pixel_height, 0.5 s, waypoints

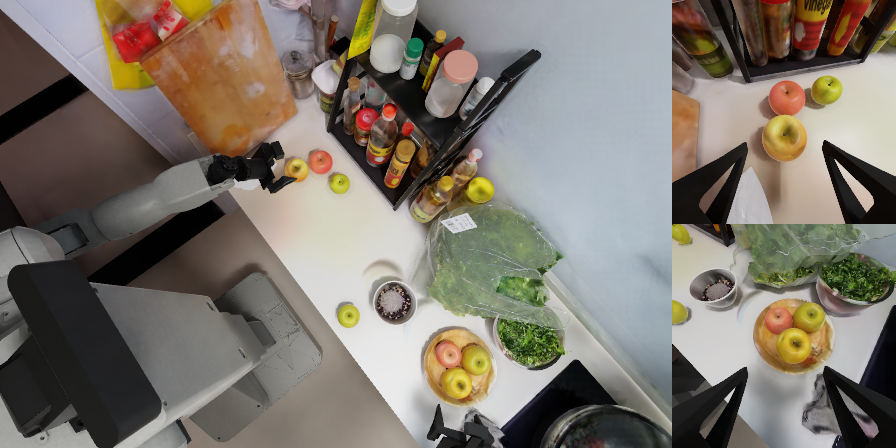R 297 970 -246, 18 70 69, 97 0 -25, 89. L -147 1017 420, 70 64 32, 41 0 -91, 89. Camera 1110, 0 97 23, 100 0 0

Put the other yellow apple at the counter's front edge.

R457415140500500500501 L297170038500500500501
